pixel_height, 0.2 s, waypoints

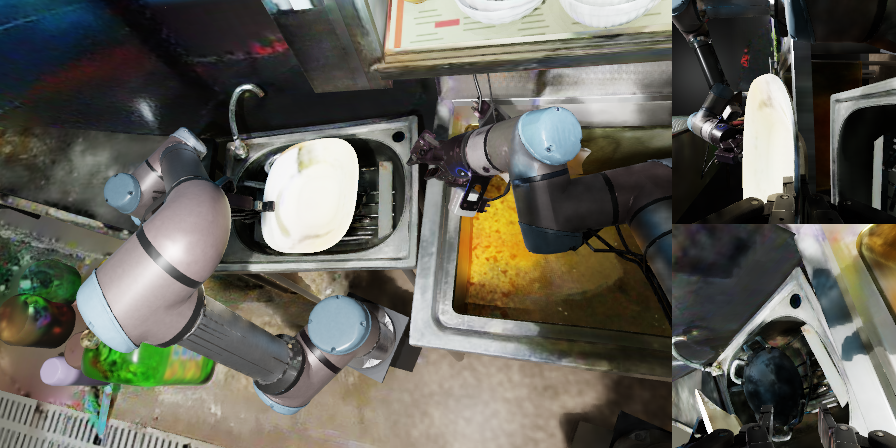R -82 828 406, -64 71 28, 58 69 -44, 40. L -419 885 385, 100 7 -5, -7 100 4, 6. Camera 1137, -27 90 34, 96 29 0

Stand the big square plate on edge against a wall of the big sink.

R370184337523456508501 L270207252500500500494
